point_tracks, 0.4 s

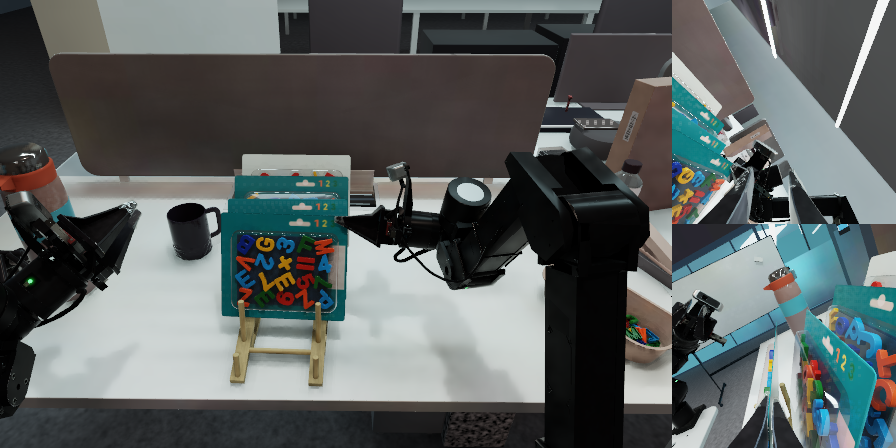R 11 -4 712, -99 -12 3, 4 -13 99, 2. L -253 -11 562, 60 -68 43, 14 -44 -89, 22. Camera 581, 0 -84 -55
0: (420.0, 230.7, 0.708)
1: (343.0, 222.3, 0.701)
2: (343.4, 220.5, 0.723)
10: (45.3, 286.8, 0.510)
11: (125.6, 207.0, 0.543)
12: (134.5, 222.5, 0.580)

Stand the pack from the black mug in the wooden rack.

0: (419.5, 240.1, 0.712)
1: (342.8, 232.4, 0.705)
2: (343.1, 230.5, 0.725)
10: (45.3, 286.7, 0.510)
11: (125.5, 206.8, 0.543)
12: (134.5, 222.4, 0.580)
